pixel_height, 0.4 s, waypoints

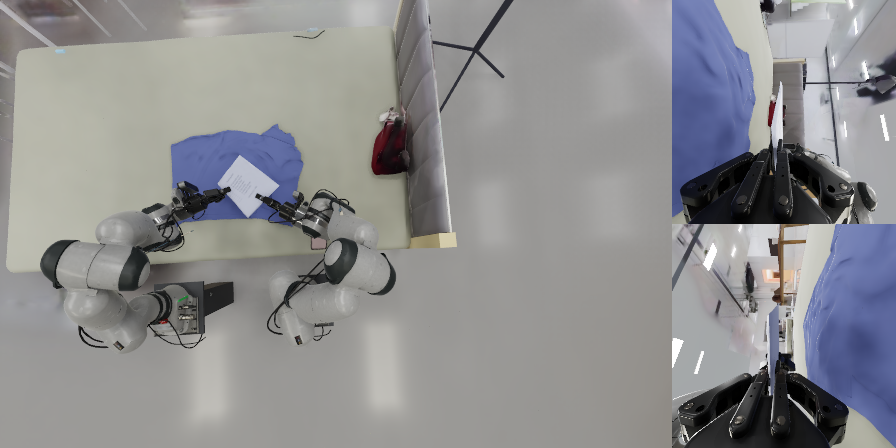R -341 1156 229, -89 -2 45, -2 100 0, 9. L -473 1151 257, 91 3 41, 4 -100 0, 9. Camera 1315, -1 100 10, 100 1 0

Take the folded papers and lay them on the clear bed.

R259197159500500500496 L228190164500500500491
